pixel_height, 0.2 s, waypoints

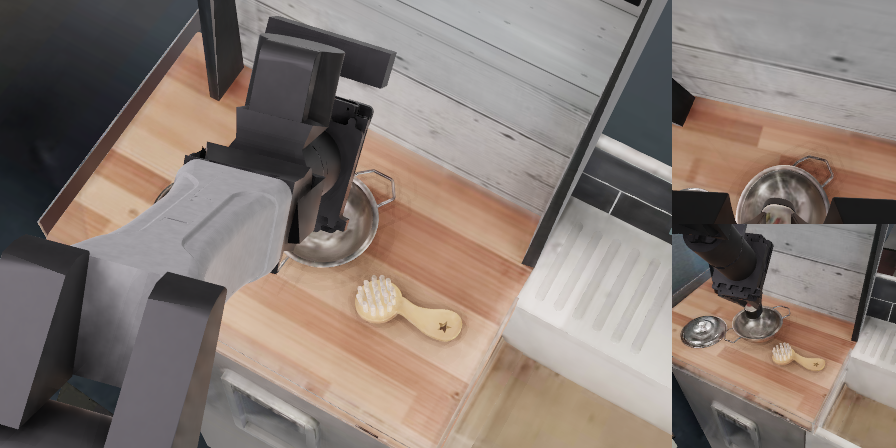R -17 819 413, 21 78 59, 94 0 -34, 18. Camera 887, 0 90 43, 100 0 0

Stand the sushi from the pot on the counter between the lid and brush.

R314203068500500500498
